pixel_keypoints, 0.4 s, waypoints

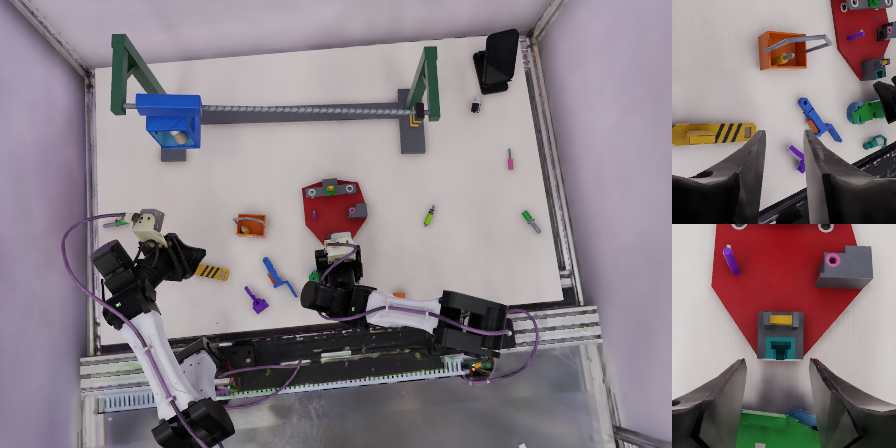R 2 65 1344, -12 -75 66, 99 -13 2, 49. L -299 58 1216, 41 -54 73, 87 1 -49, 27. Camera 1391, 1 -19 -98

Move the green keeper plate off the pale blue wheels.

R507603493489542493515537493 L323593500369541499350540501
